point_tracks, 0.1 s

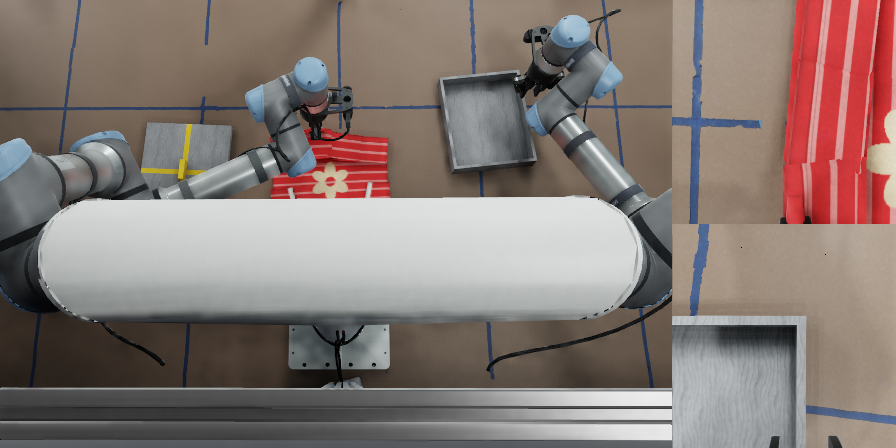R 532 -363 1643, 1 25 97, 99 -11 1, 36. L -54 -261 1631, 1 25 97, 4 97 -25, 12. Camera 1602, -1 -24 -97
0: (543.2, 70.9, 1.527)
1: (518.9, 93.5, 1.643)
2: (539.1, 91.4, 1.644)
10: (314.3, 109.6, 1.515)
11: (316.6, 134.1, 1.627)
12: (316.2, 123.4, 1.635)

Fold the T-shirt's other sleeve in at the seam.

0: (543.2, 70.9, 1.527)
1: (519.0, 93.5, 1.643)
2: (539.0, 91.4, 1.644)
10: (313.8, 88.8, 1.488)
11: (316.0, 113.0, 1.602)
12: (315.8, 106.2, 1.606)
